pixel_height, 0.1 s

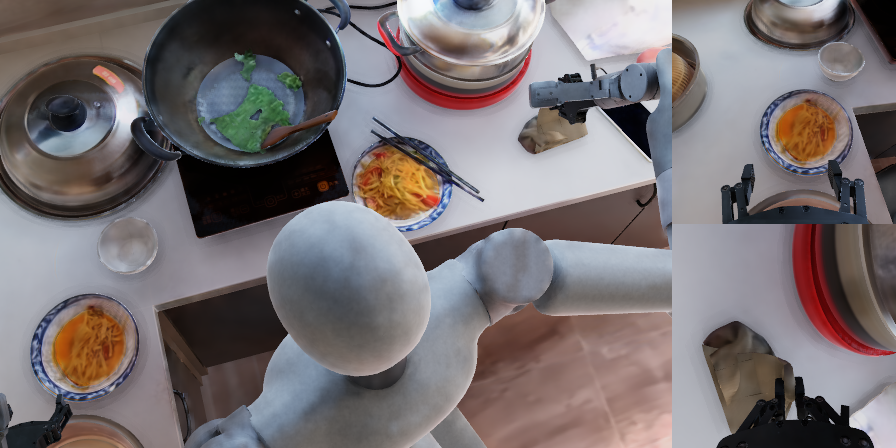R 405 1353 760, -35 87 34, -14 -40 90, 9. L -443 1241 186, -14 61 78, 98 -1 19, 70. Camera 1437, 0 93 36, 100 0 0

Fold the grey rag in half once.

R555103079500499498491
